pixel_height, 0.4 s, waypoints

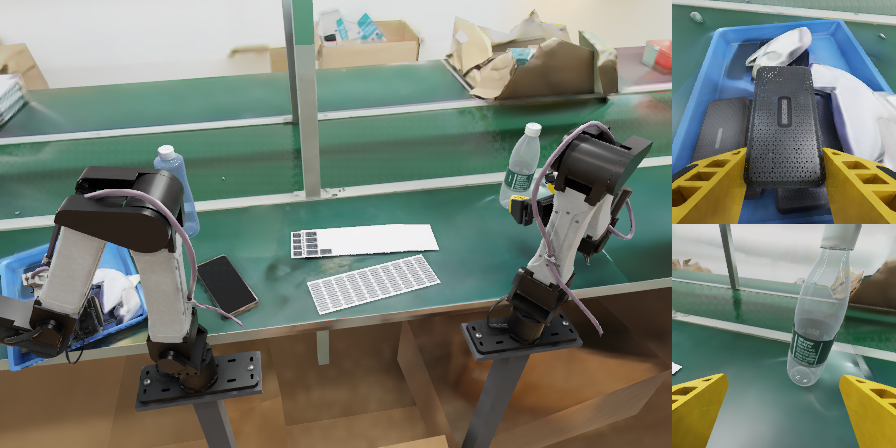R 447 635 864, -34 15 93, 93 -9 35, 93. L -503 708 577, -36 58 73, 90 1 43, 55. Camera 754, 0 64 77, 100 0 0

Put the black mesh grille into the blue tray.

R541196102498514512501 L070320035502497497489
